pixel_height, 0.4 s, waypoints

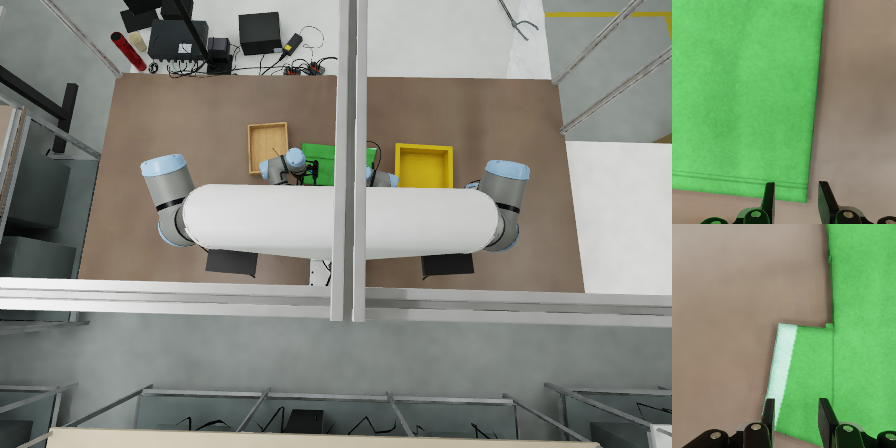R 110 1597 510, 0 100 6, 18 -6 98, 33. L -166 1598 586, 0 100 7, -3 7 -100, 33. Camera 1655, 0 98 21, 100 0 0

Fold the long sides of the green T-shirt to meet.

R356194056496501500501 L301179055496500500501
